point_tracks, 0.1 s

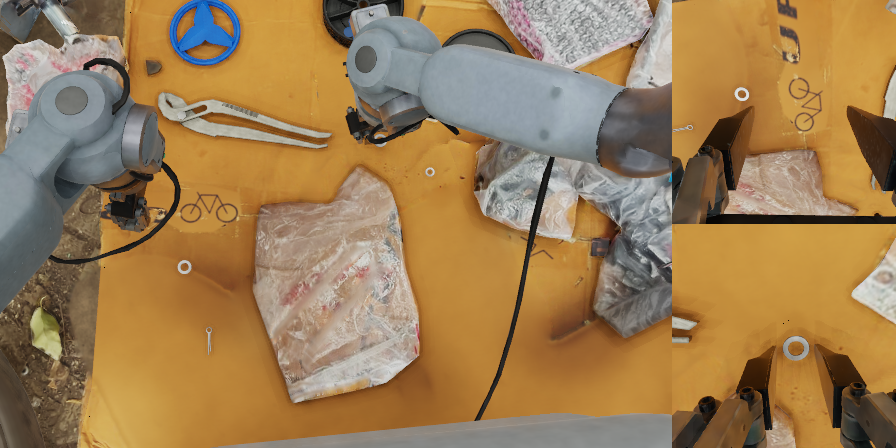R 59 -115 1216, 0 17 99, 97 -25 4, 26. L -218 -35 1083, 0 17 99, 17 -97 17, 61. Camera 1193, 0 -17 -99
0: (385.0, 111.6, 1.098)
1: (363.4, 141.9, 1.215)
2: (397.0, 133.4, 1.217)
10: (128.5, 171.5, 0.965)
11: (158.0, 161.6, 1.090)
12: (144.3, 227.7, 1.076)

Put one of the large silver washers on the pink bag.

0: (385.2, 112.4, 1.101)
1: (365.4, 142.8, 1.218)
2: (395.5, 135.1, 1.220)
10: (128.6, 171.6, 0.965)
11: (158.1, 161.2, 1.090)
12: (144.2, 228.1, 1.076)
